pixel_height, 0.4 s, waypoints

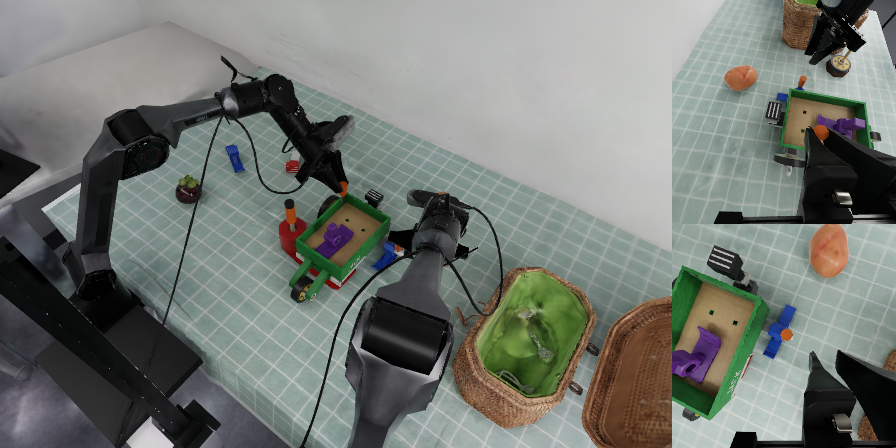R 166 720 493, 4 93 37, 97 5 -23, 28. L 4 658 622, 56 76 -34, -49 -3 -87, 16. Camera 826, 0 79 62, 100 1 0

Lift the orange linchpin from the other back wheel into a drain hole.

R419250113501491499501 L362211134503500500485
